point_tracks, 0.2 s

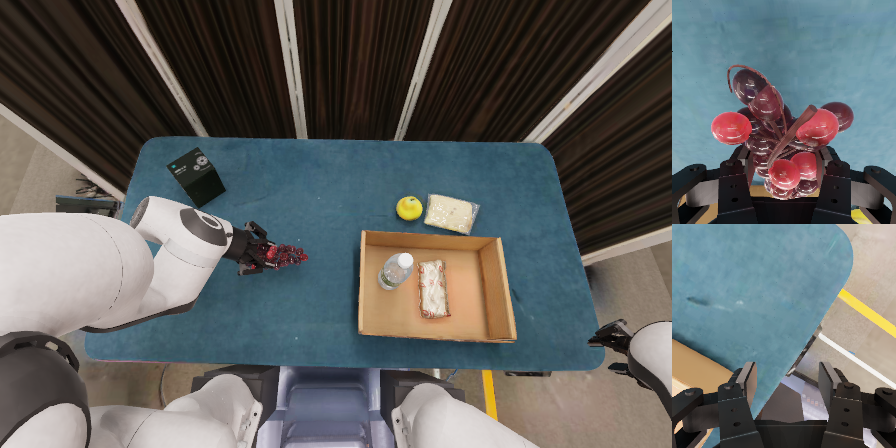R 546 262 608, -1 36 93, 52 80 -30, 46. L -175 82 799, 54 31 79, 3 -94 34, 42. Camera 865, 1 -36 -93
0: (670.0, 357.9, 0.496)
1: (595.2, 339.6, 0.618)
2: (621.1, 370.2, 0.598)
10: (232.8, 243.5, 0.704)
11: (270.7, 243.9, 0.809)
12: (268.2, 266.7, 0.788)

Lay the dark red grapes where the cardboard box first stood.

0: (670.1, 357.9, 0.496)
1: (595.3, 339.6, 0.618)
2: (621.1, 370.1, 0.598)
10: (267.1, 242.8, 0.733)
11: (300.2, 247.4, 0.833)
12: (297.3, 265.7, 0.815)
